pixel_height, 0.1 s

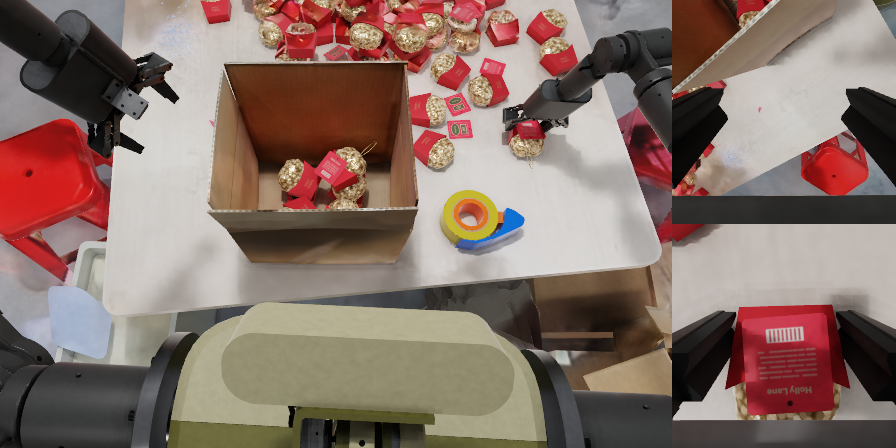R 420 956 597, -1 97 22, 100 3 -7, 66. L -277 589 382, 13 97 19, -55 23 -80, 76. Camera 978, -2 94 35, 100 2 0

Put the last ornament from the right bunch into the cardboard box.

R525127023500500500491 L155122390500500500502
